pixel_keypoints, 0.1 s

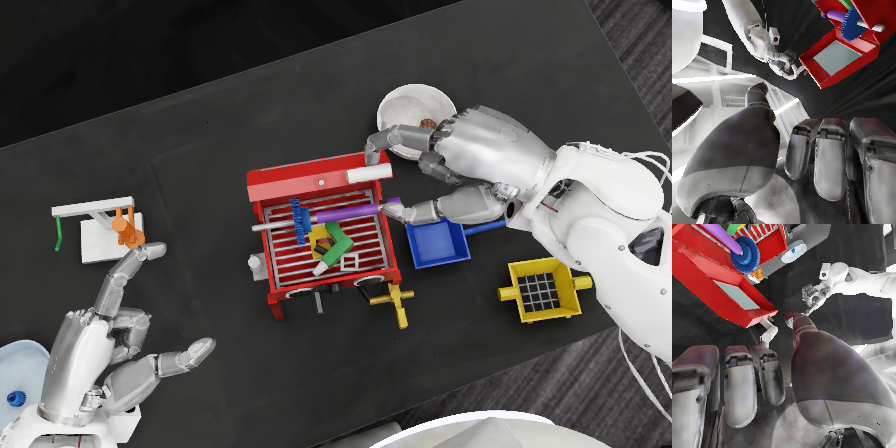R 51 -43 701, -82 25 52, 31 95 3, 42, tips -55 -69 200, -49 -117 200, -24 -75 100, -4 -78 94, 14 -85 84. L -156 80 674, 86 -43 29, -45 -89 0, 91, tips -62 48 199, -63 155 198, -22 76 100, -2 78 94, 15 87 84. Camera 964, 0 -31 -95

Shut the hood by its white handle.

R655399501540408501560496500t500500500i500501500l500500500 L235702500323541501373691500t500501500
